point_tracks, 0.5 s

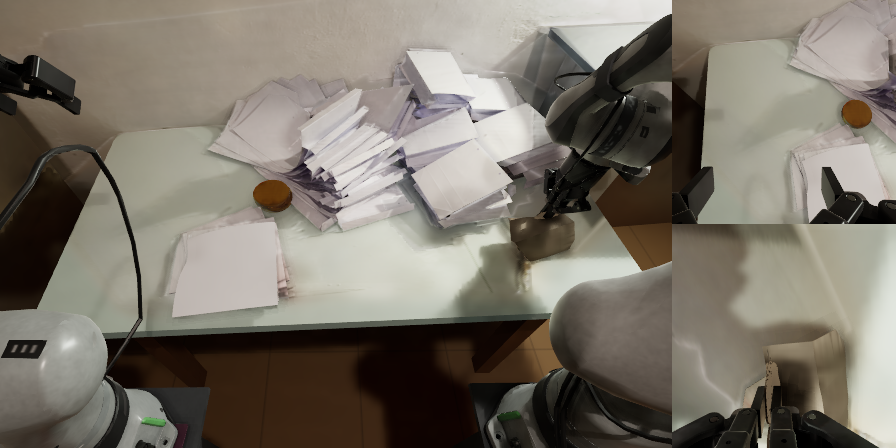R 495 -29 851, -8 64 77, 22 76 -61, 9. L -411 -164 519, 1 15 99, 100 0 -1, 88. Camera 709, 0 -62 -78
0: (579.2, 173.3, 0.759)
1: (545.2, 207.0, 0.860)
2: (552.3, 216.2, 0.842)
10: (-40.1, 57.9, 0.401)
11: (84.7, 108.1, 0.519)
12: (9.2, 108.6, 0.520)

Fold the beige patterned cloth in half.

0: (567.7, 177.4, 0.783)
1: (538.9, 210.7, 0.883)
2: (543.5, 217.1, 0.870)
